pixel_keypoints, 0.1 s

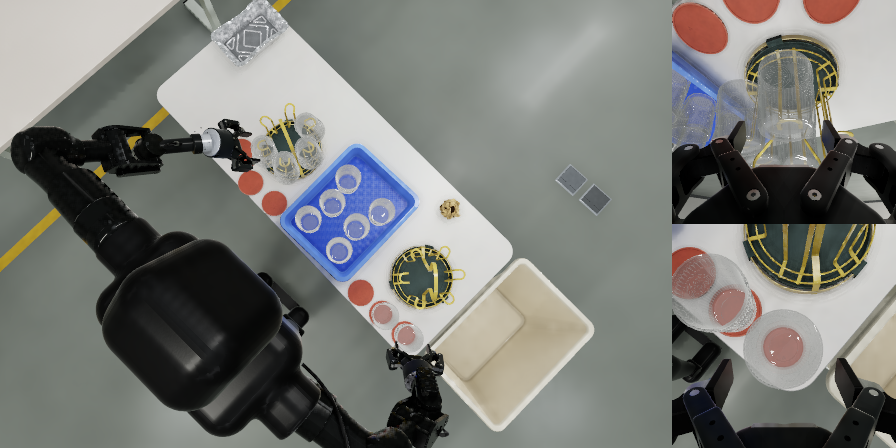R 213 340 1227, 4 -31 95, 100 9 -1, 86. L -235 -216 1245, 51 -6 86, -31 -94 12, 78. Camera 1388, 0 -13 -99

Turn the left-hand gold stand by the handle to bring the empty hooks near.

R581720500555678500595683500 L391374489414363494422407497
